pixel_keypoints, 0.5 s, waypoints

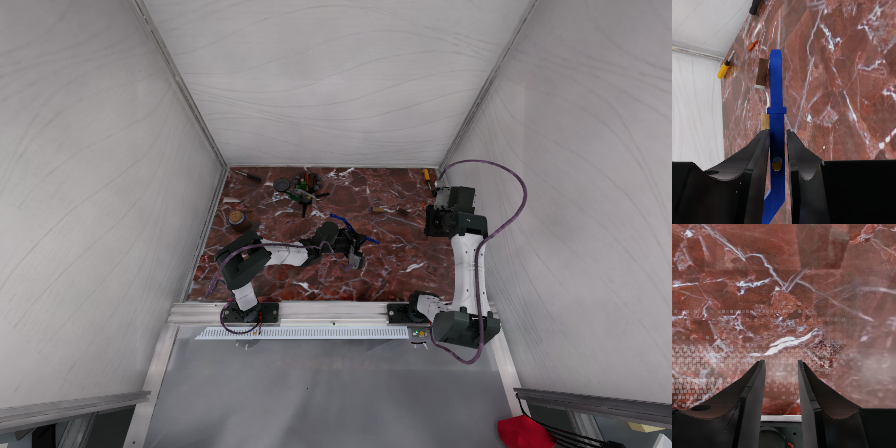R 328 20 848, -2 -7 100, 100 0 2, 23. L 106 58 930, 94 0 34, -16 88 44, 10. Camera 964, 1 -51 -86

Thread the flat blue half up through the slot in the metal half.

R609514500585509500600509500 L498524502527526499528519504
